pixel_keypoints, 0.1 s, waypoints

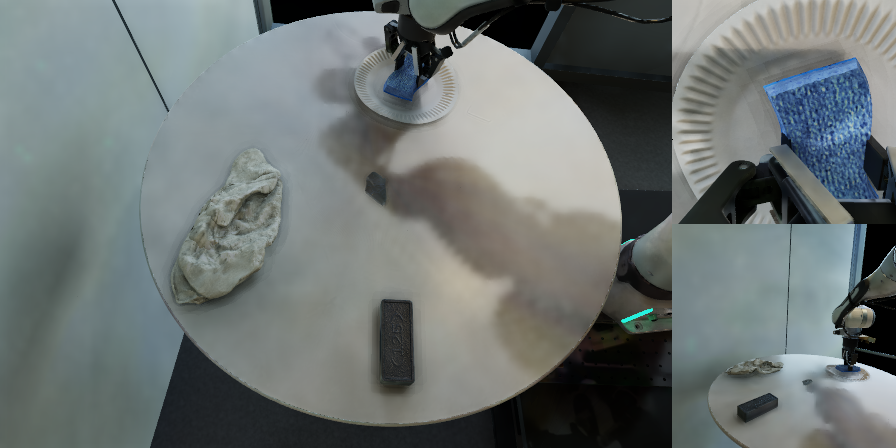R 155 -314 927, 2 46 89, 72 62 -33, 53. Camera 717, 0 -45 -89

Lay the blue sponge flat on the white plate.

R579213515564277506576289521
